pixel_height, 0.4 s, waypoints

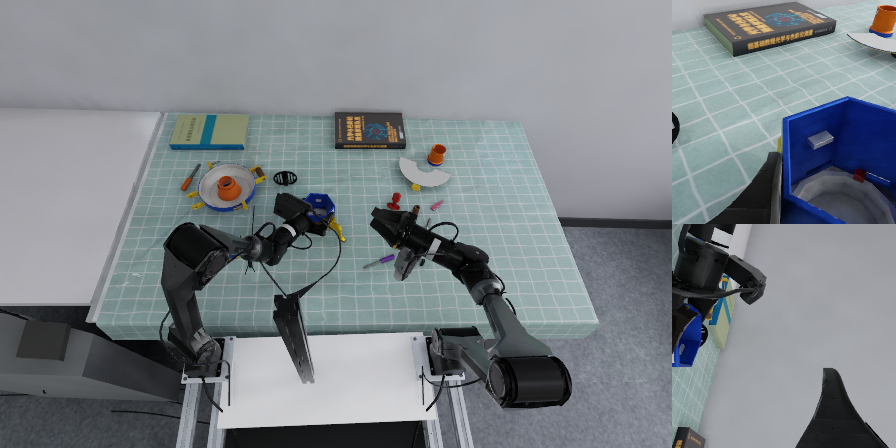R 103 668 422, -85 -1 52, -3 -100 -6, 39. L -43 861 576, 50 35 79, 85 -2 -53, 88. Camera 968, 1 85 52, 100 -2 0

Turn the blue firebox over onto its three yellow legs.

R377219300500500500501 L321208111509505496459
